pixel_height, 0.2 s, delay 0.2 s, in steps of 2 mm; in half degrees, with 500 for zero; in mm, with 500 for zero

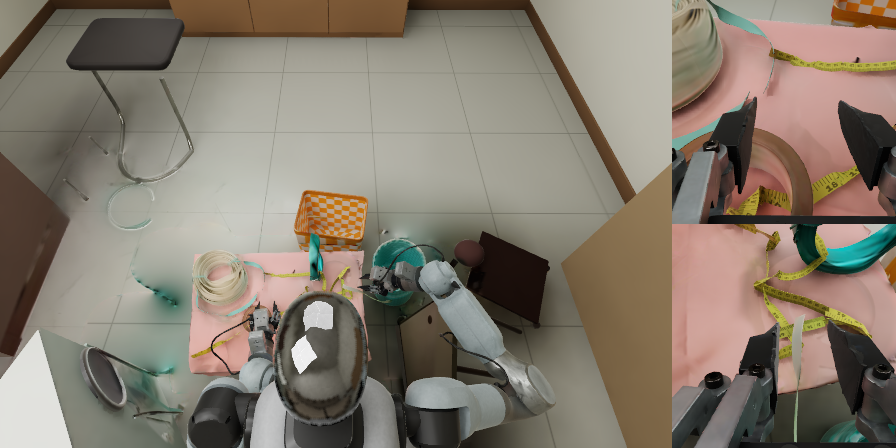R 81 1167 524, -70 67 25, 21 -14 97, 28. L -240 1220 471, -9 46 89, 99 -1 11, 49. Camera 1756, 0 84 55, 100 0 0

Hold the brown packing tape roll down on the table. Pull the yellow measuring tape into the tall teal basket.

R347286263486470475499 L267305265497495500498
